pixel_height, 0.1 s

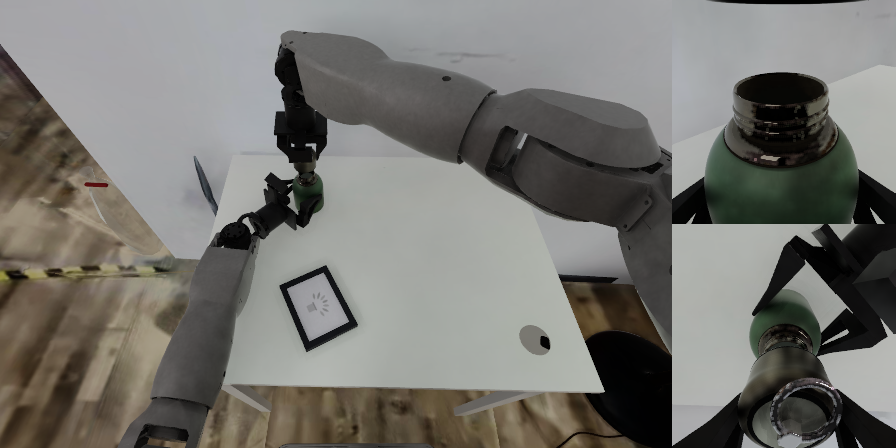R -69 510 535, -1 100 0, -100 -1 -4, 53. L -70 623 532, 68 5 73, 73 0 -68, 76. Camera 681, 0 82 57, 100 0 0

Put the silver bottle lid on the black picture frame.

R309161173500502500459 L307190058500500500514
